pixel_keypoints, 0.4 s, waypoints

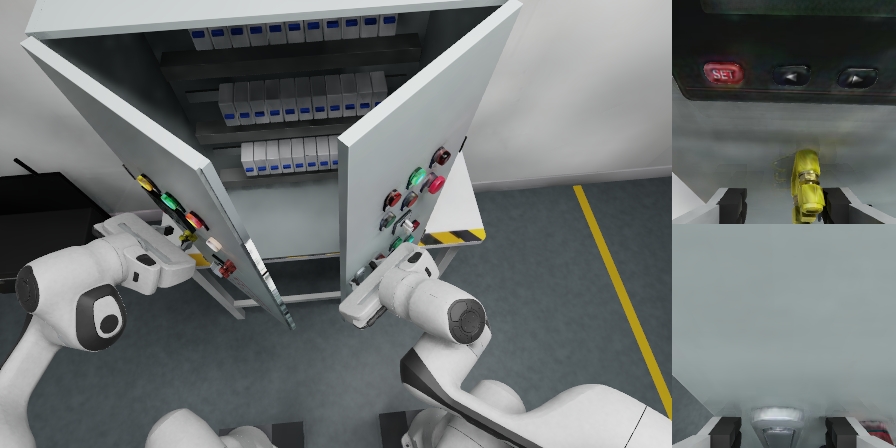R 62 107 835, -48 -14 87, 71 -64 29, 46. L -338 28 835, 46 -25 85, 81 51 -28, 42. Camera 1174, -2 -44 -90

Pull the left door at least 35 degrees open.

R572607463524601468547565471 L282559468347547471325519474
